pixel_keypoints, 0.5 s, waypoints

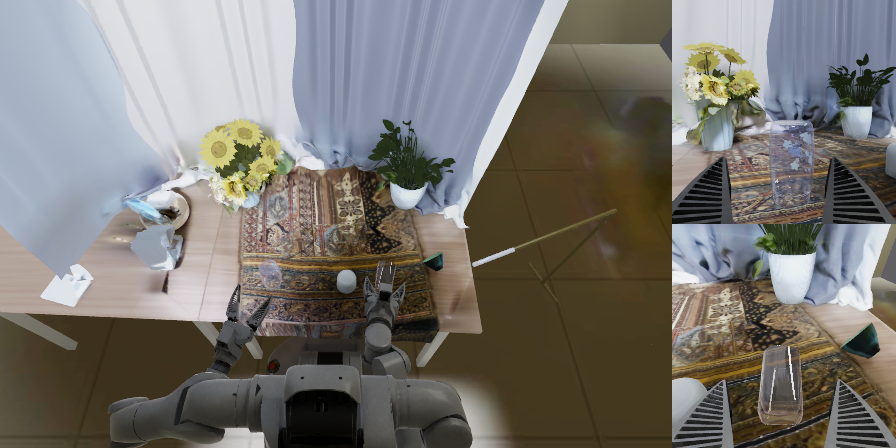R 165 203 1382, 17 -38 91, 98 17 -11, 114. L -274 233 1372, 31 -82 47, 95 27 -16, 109. Camera 1365, 0 -54 -84

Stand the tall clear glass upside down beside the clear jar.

R546610553531577548565588550 L404653500438612499401594501
